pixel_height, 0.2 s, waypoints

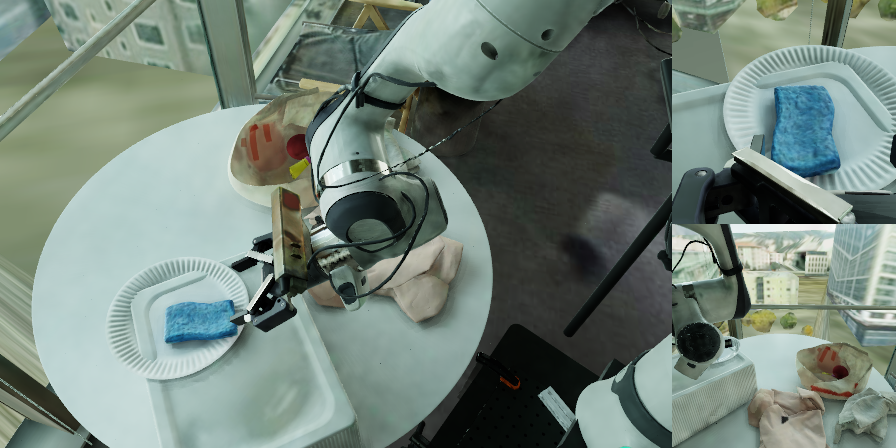R -158 635 373, -85 52 -9, -11 -1 99, 87. Camera 862, 0 78 63, 100 0 0

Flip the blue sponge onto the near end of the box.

R241298220500501497500
